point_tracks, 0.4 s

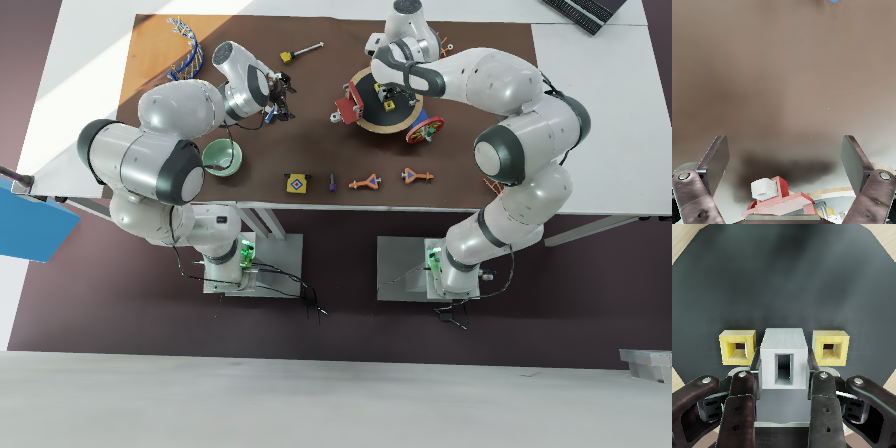R 171 -451 1173, -1 26 97, -38 -89 24, 33. L -145 -409 1185, 42 8 90, 5 -100 6, 85. Camera 1142, 0 -25 -97
0: (392.0, 66.9, 1.057)
1: (389.6, 97.9, 1.166)
2: (383.0, 85.3, 1.179)
10: (273.2, 90.4, 1.077)
11: (294.6, 90.4, 1.189)
12: (292.9, 120.2, 1.182)

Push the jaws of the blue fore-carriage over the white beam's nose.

0: (392.0, 66.8, 1.057)
1: (387.5, 93.9, 1.170)
2: (385.0, 89.1, 1.175)
10: (268.4, 79.6, 1.055)
11: (283.1, 82.1, 1.176)
12: (276.1, 112.4, 1.170)
